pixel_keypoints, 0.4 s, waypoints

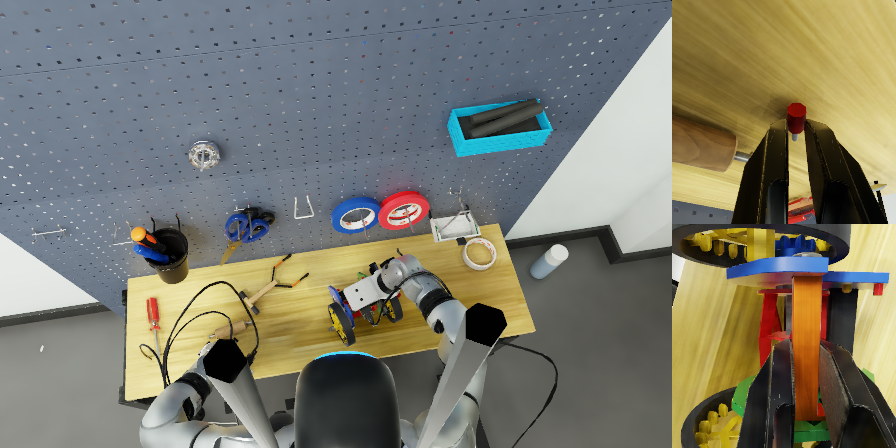R 59 168 1052, -44 46 77, -45 -86 25, 13. L -282 300 1088, -29 23 93, -58 73 -36, 9. Camera 1128, 1 -43 -90

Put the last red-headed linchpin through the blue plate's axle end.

R555583500529619502524607498 L391679448406691459410677454
